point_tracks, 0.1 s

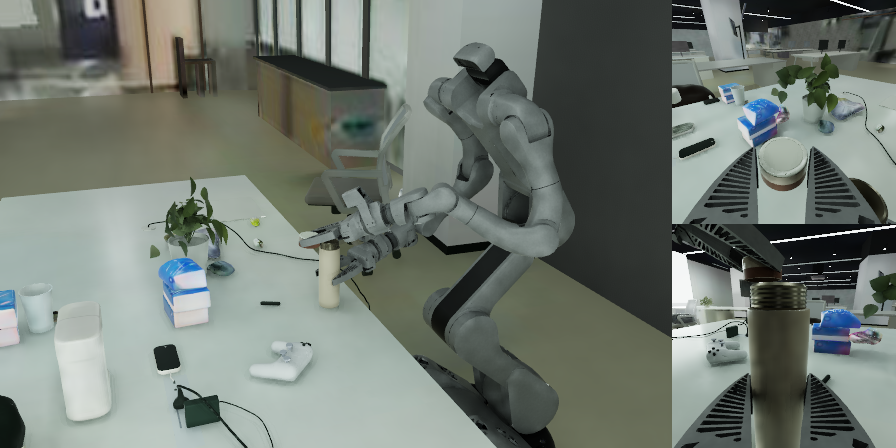R -25 159 1976, -77 40 -50, -62 -27 73, 72. L -74 40 1851, -87 27 41, 32 -32 89, 69. Camera 924, 0 -94 -34
0: (357.4, 259.4, 2.036)
1: (337.2, 281.4, 1.942)
2: (318.6, 271.5, 2.009)
10: (347.1, 226.7, 1.801)
11: (315.5, 232.9, 1.890)
12: (304.3, 243.5, 1.811)

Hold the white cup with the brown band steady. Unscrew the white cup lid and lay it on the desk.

0: (357.4, 259.4, 2.036)
1: (333.0, 279.1, 1.957)
2: (322.7, 273.7, 1.994)
10: (341.5, 236.4, 1.791)
11: (308.3, 243.6, 1.866)
12: (301.3, 249.5, 1.824)
